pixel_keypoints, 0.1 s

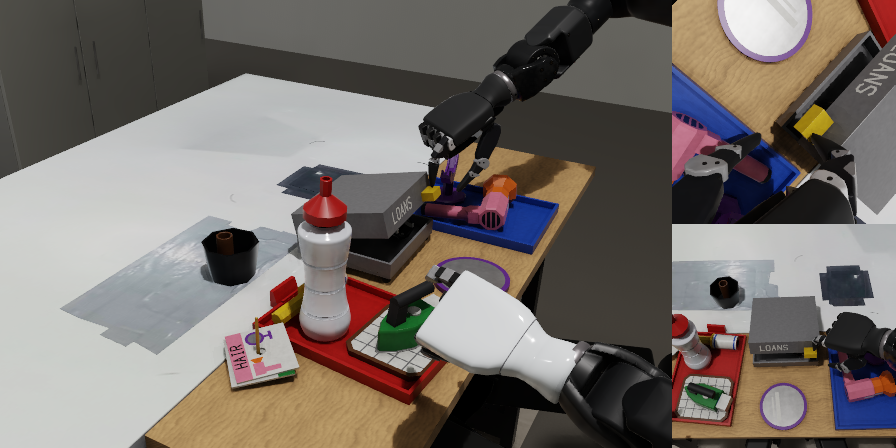R 172 -59 1124, -24 94 24, -91 -13 -38, 42, tips 21 65 204, 17 126 203, 3 68 134, -20 76 137, -43 84 138. L 132 78 782, -12 -15 98, -82 -54 -18, 59, tips 4 76 186, 9 154 181, 20 97 133, 42 104 129, 65 111 125. Camera 578, 1 -88 -48

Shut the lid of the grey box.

R635360505632475510596468506t500501500i500500500m500500500 L658655500590577500652638501t500500500i500500500l500500500
